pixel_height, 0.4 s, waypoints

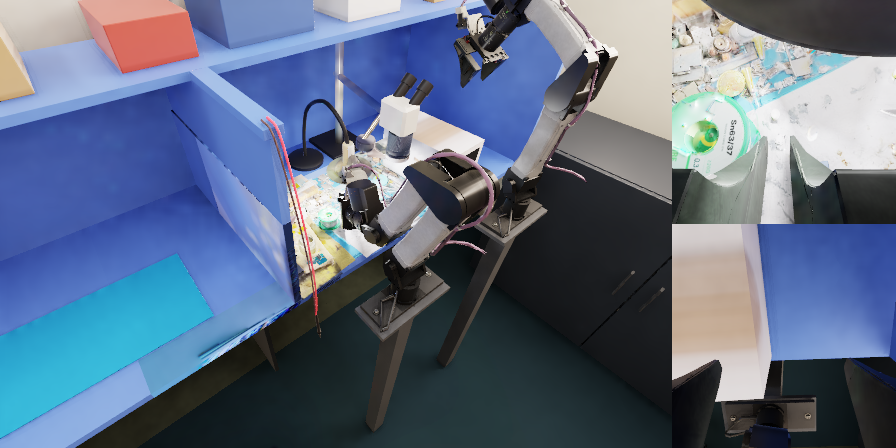R 395 406 1018, -30 86 40, 81 1 59, 87. L 27 686 742, -30 39 87, 95 4 31, 15. Camera 713, 0 70 72, 100 0 0

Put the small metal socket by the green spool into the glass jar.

R473078307500500500500 L345217015499499499499
